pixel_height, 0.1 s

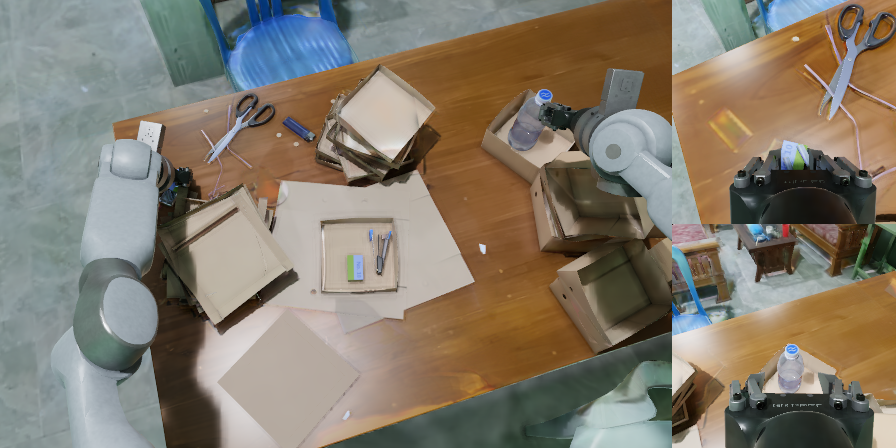R 395 817 589, 10 70 70, 99 0 -13, 65. L -337 1094 612, 2 89 46, 99 6 -15, 32. Camera 1106, 0 91 41, 100 0 0

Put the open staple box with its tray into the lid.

R564110289500500500501 L180174020500500500492
